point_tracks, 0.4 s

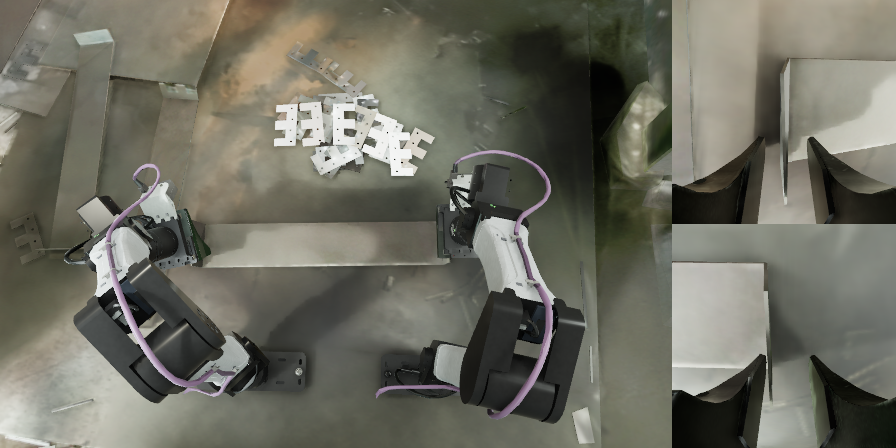R 234 53 896, -2 7 100, 100 -2 2, 35. L -279 54 893, 26 -15 95, 94 -19 -29, 35. Camera 890, 1 -31 -95
0: (470.8, 249.5, 0.776)
1: (438.2, 250.5, 0.895)
2: (465.5, 250.0, 0.896)
10: (159.0, 264.8, 0.778)
11: (208.9, 248.3, 0.885)
12: (185.8, 253.0, 0.901)

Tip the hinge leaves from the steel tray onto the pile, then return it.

0: (472.7, 245.0, 0.757)
1: (433.4, 243.2, 0.874)
2: (464.4, 243.1, 0.880)
10: (149.7, 263.6, 0.757)
11: (203.4, 245.4, 0.862)
12: (175.9, 250.4, 0.880)
